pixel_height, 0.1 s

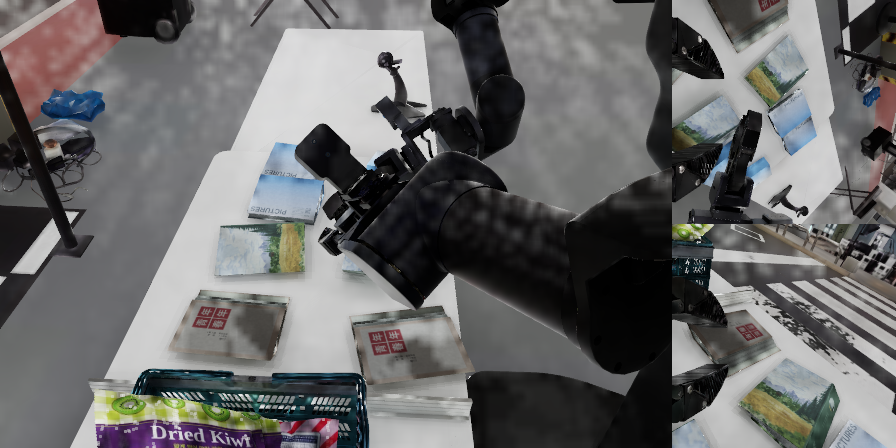R 0 590 759, -81 55 -19, 35 73 59, 38. L 20 489 621, -19 61 77, 69 -48 55, 68. Camera 764, 0 63 78, 100 0 0

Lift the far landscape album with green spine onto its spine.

R327228139481546496499 L360215283501534517501
